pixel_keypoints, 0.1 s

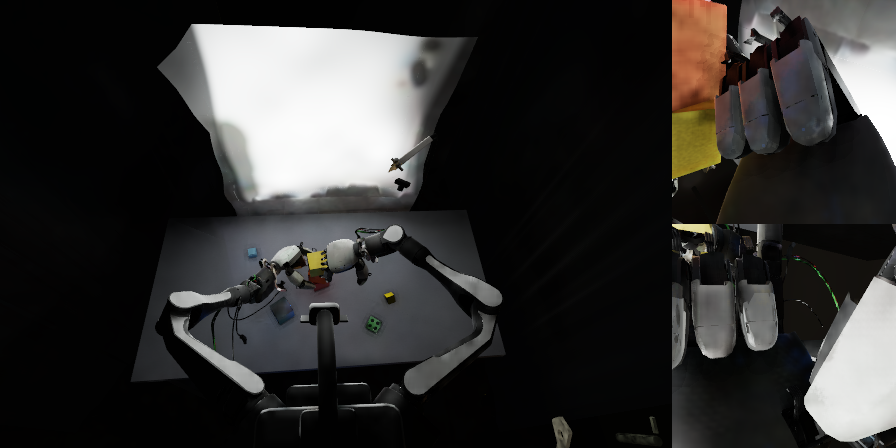R 25 172 1193, -5 92 38, 100 7 -3, 78, tips 36 126 70, 40 22 78, 26 76 4, 40 74 -8, 53 73 -26. L -74 163 1306, 98 18 -4, 17 -83 53, 83, tips 31 -129 73, 32 -21 78, 20 -73 12, 33 -72 -2, 47 -71 -15. Camera 1283, 0 -53 -85

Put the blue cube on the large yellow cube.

R519544509502592510530598507t500499500i500501500 L438559499475547502468591498t500499500i500501500
